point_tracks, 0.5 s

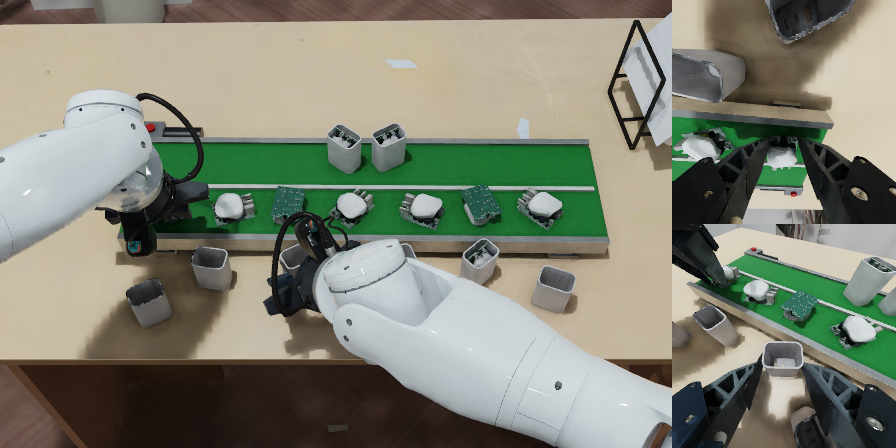R -43 50 974, -31 -8 95, 88 -40 25, 42. L -225 -14 1005, -1 24 97, -100 8 -3, 34. Camera 869, -2 -57 -82
0: (330.2, 278.4, 0.860)
1: (278.7, 274.8, 0.966)
2: (323.3, 254.4, 0.982)
10: (138.0, 185.7, 0.889)
11: (138.6, 214.6, 1.004)
12: (180.7, 211.3, 1.006)

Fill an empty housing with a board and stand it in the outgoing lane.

0: (330.3, 258.5, 0.826)
1: (292.9, 250.2, 0.938)
2: (307.8, 243.4, 0.943)
10: (129.5, 164.4, 0.854)
11: (144.8, 196.0, 0.970)
12: (161.1, 194.8, 0.971)
